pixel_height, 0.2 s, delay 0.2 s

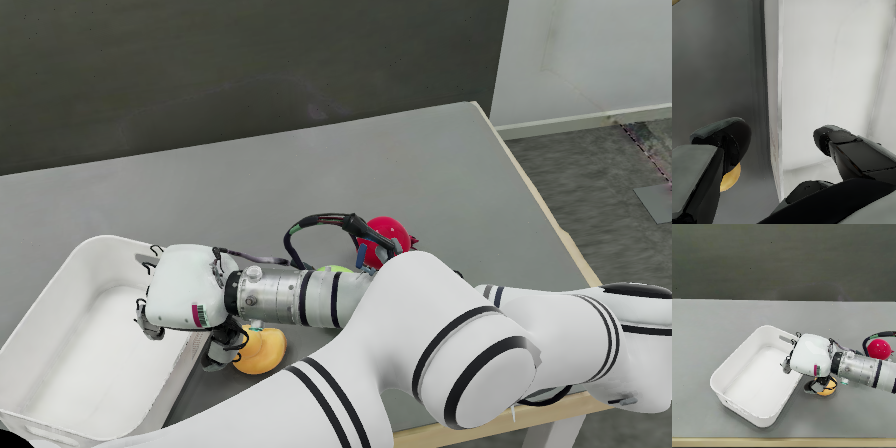R -185 761 542, -29 94 18, -90 -33 28, 50, tips 23 32 157, 21 106 165, 3 66 88, -17 69 82, -36 70 77. Camera 849, 0 72 70, 100 0 0

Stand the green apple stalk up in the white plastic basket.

R219307107495519502545t504481498i504519500
